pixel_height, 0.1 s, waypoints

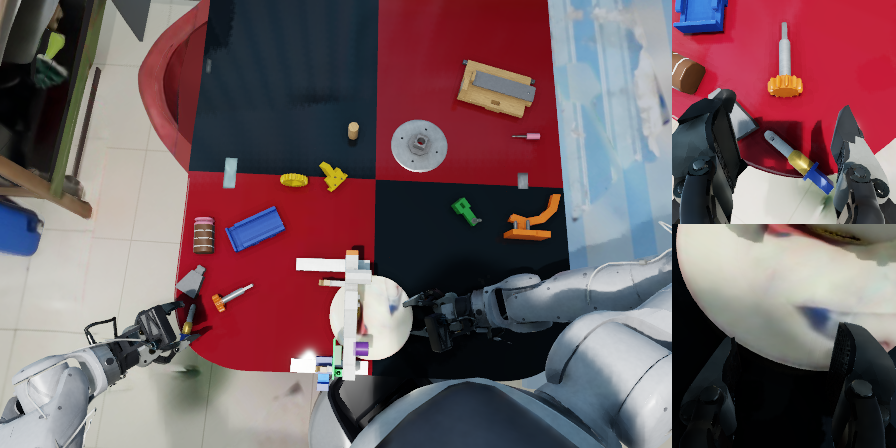R 159 976 11, -86 50 -11, -23 -18 96, 58. L -302 874 1, 62 64 46, 47 17 -87, 59. Camera 994, 0 97 22, 100 0 0

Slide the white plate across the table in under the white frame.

R403317020500500501499 L187321119500500500501
